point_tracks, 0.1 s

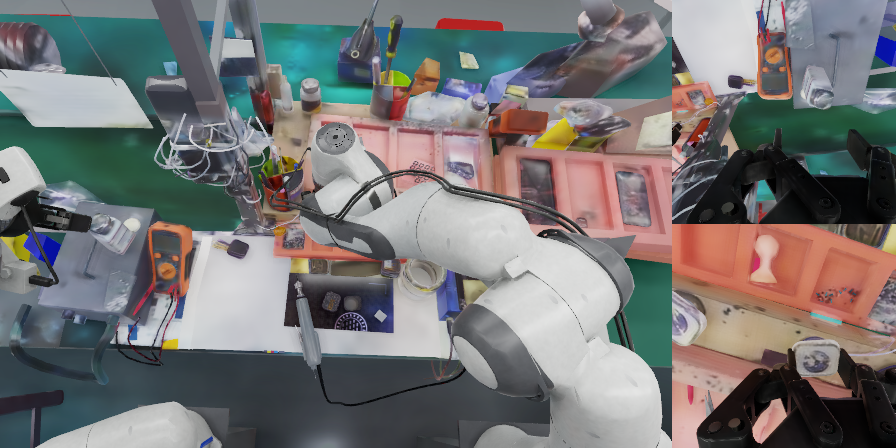R -14 -47 1094, -4 30 95, -97 21 -10, 44. L -450 -7 747, 4 10 99, -98 -20 6, 67. Camera 1075, 2 -39 -92
0: (331.8, 186.3, 0.980)
1: (343.1, 202.0, 1.098)
2: (317.7, 207.4, 1.091)
10: (12.6, 210.5, 0.627)
11: (43.1, 214.4, 0.749)
12: (91.9, 224.8, 0.744)

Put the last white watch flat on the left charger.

0: (331.8, 186.3, 0.980)
1: (336.3, 203.5, 1.096)
2: (324.6, 206.0, 1.093)
10: (12.5, 210.6, 0.627)
11: (42.8, 214.5, 0.749)
12: (91.9, 224.9, 0.744)
